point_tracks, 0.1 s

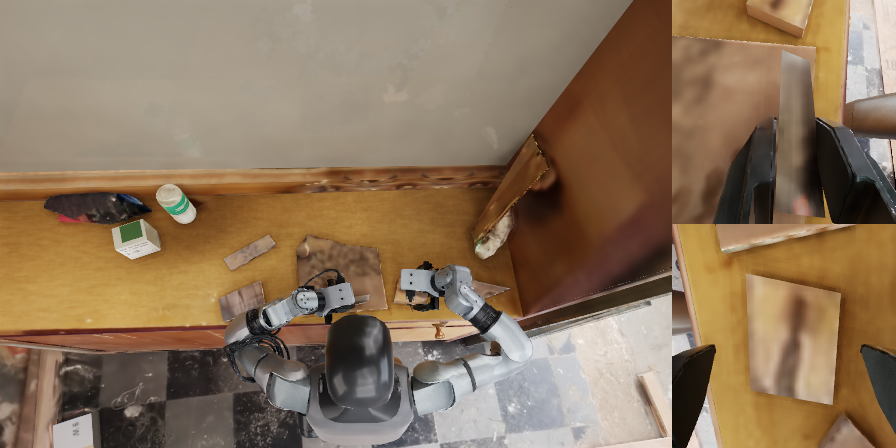R 207 173 1031, -35 31 88, 11 -92 37, 82. L 37 197 1005, 73 12 67, 17 92 -35, 20. Camera 1888, 1 -36 -93
0: (442.8, 281.9, 0.926)
1: (415.0, 309.9, 1.013)
2: (416.3, 271.4, 1.050)
10: (314.1, 302.1, 0.924)
11: (351.9, 309.4, 0.998)
12: (349.0, 293.7, 1.012)

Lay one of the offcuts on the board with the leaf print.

0: (442.8, 281.8, 0.926)
1: (414.9, 309.9, 1.013)
2: (416.2, 271.4, 1.050)
10: (324.6, 298.6, 0.932)
11: (360.6, 307.4, 1.005)
12: (359.4, 296.0, 1.016)
